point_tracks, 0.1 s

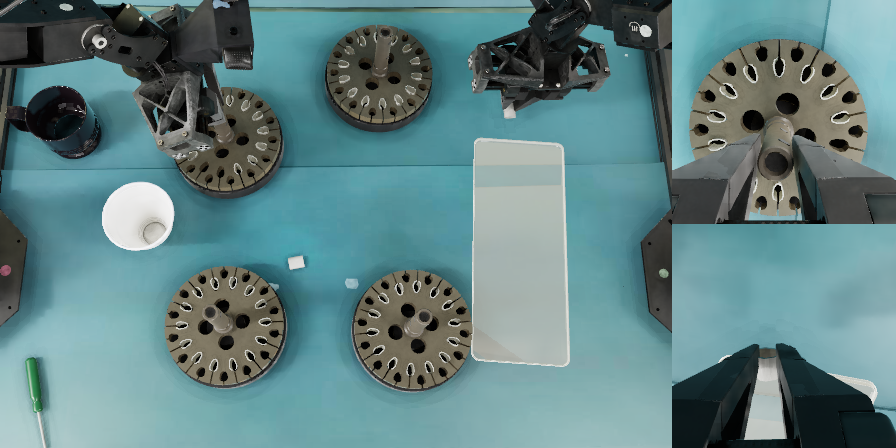R 219 -153 826, -13 29 95, 99 -4 15, 8. L -131 -130 749, 39 19 90, 15 95 -27, 16. Camera 797, 1 -28 -96
0: (554.2, 49.0, 0.712)
1: (500.9, 101.4, 0.824)
2: (521.9, 101.1, 0.828)
10: (151.3, 65.9, 0.641)
11: (221.4, 123.2, 0.744)
12: (218.1, 94.6, 0.754)

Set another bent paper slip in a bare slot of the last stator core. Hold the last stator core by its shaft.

0: (554.1, 48.0, 0.698)
1: (496.6, 93.0, 0.811)
2: (511.0, 90.3, 0.816)
10: (151.3, 65.9, 0.641)
11: (220.7, 116.8, 0.746)
12: (218.9, 100.8, 0.752)
